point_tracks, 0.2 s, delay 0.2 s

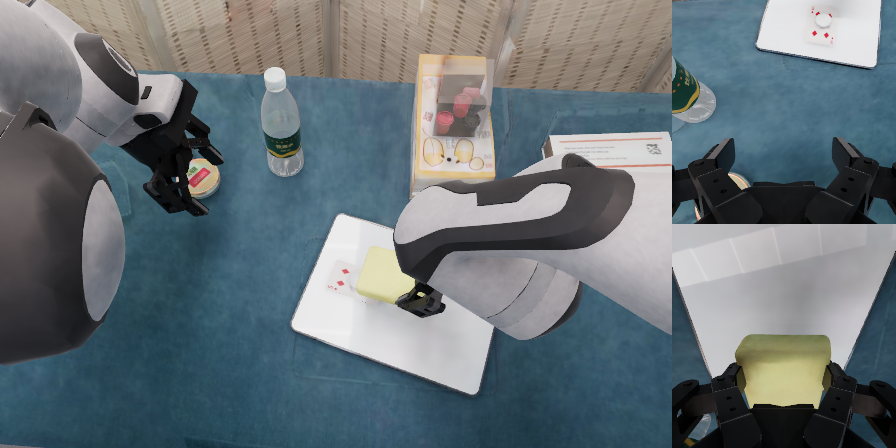R 107 79 815, -40 36 84, -30 82 -49, 62. L -189 -58 860, 49 50 72, -14 85 -50, 85. Camera 832, 0 -51 -86
0: (460.8, 252.9, 0.713)
1: (418.0, 255.0, 0.835)
2: (404.5, 305.6, 0.795)
10: (151.8, 136.5, 0.774)
11: (200.4, 215.2, 0.834)
12: (218.1, 157.5, 0.886)

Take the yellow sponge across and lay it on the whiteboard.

0: (507.8, 270.1, 0.713)
1: (456.1, 280.5, 0.826)
2: (449.2, 306.5, 0.805)
10: (129.0, 120.1, 0.811)
11: (178.4, 195.8, 0.871)
12: (195.1, 141.4, 0.924)
